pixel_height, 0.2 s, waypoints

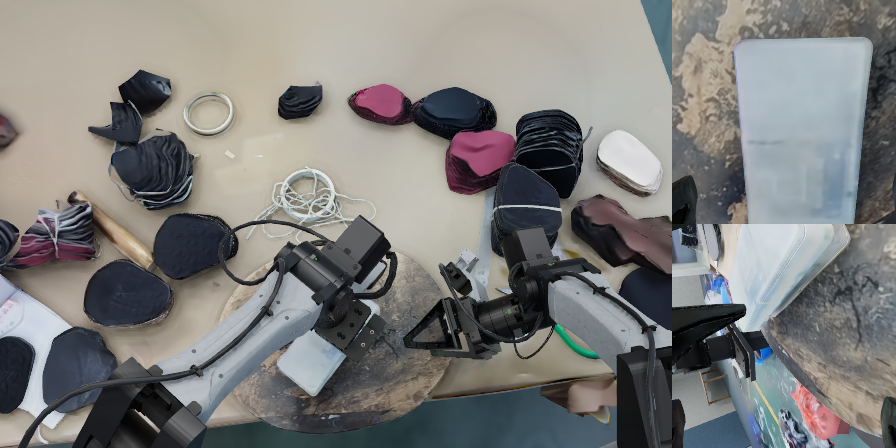R 127 922 224, -86 47 -19, 46 88 8, 97. L -7 925 261, 6 99 10, 81 1 -59, 98. Camera 1017, 0 91 40, 100 0 0

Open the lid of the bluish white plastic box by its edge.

R424345096500499500476 L332323082499502501500
